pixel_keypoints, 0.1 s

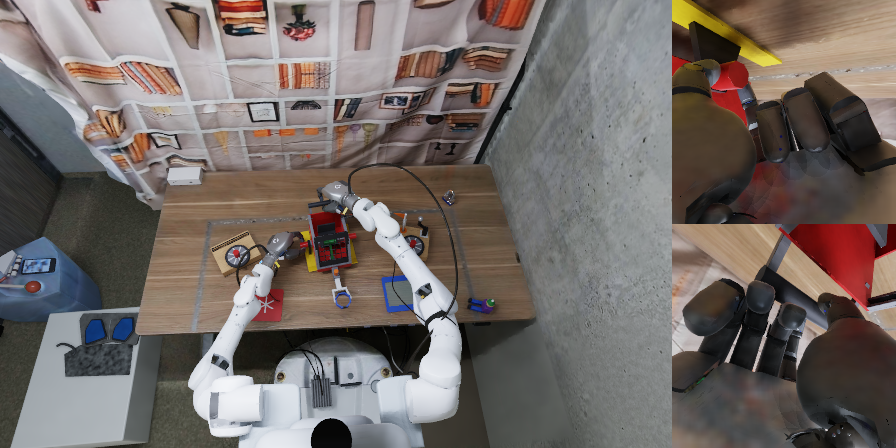R -50 -77 1480, -31 32 89, 20 94 -27, 17, tips -45 -145 237, -44 -173 236, -11 -127 173, 11 -126 167, 23 -134 140. L -128 82 1541, 44 21 87, -24 -91 34, 20, tips -70 150 219, -70 180 220, -32 149 128, -13 151 125, 2 165 111. Camera 1419, 0 -51 -86

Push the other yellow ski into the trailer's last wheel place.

R496452500486467498487474501t500500500i500500500m500500500 L450524499467528497468535501t500500500i500500500m500500500l500500500
